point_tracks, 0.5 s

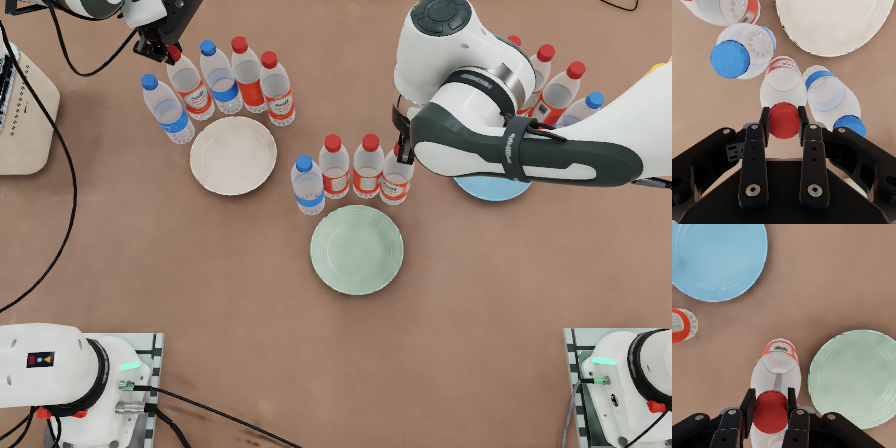R 130 -138 909, 3 31 95, -24 93 -29, 31. L -327 -341 984, 2 31 95, -38 88 -28, 30. Camera 1048, -2 -31 -95
0: (414.8, 115.4, 0.795)
1: (409.5, 137.1, 0.916)
2: (404.1, 161.5, 0.902)
10: (149.0, 9.6, 0.870)
11: (166.0, 63.0, 0.977)
12: (177.9, 43.4, 0.991)

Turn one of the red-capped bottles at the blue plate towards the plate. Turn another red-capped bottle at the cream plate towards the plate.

0: (419.3, 100.0, 0.771)
1: (410.7, 118.7, 0.896)
2: (409.4, 155.4, 0.873)
10: (148.0, -2.1, 0.846)
11: (162.9, 59.2, 0.949)
12: (180.2, 29.3, 0.970)
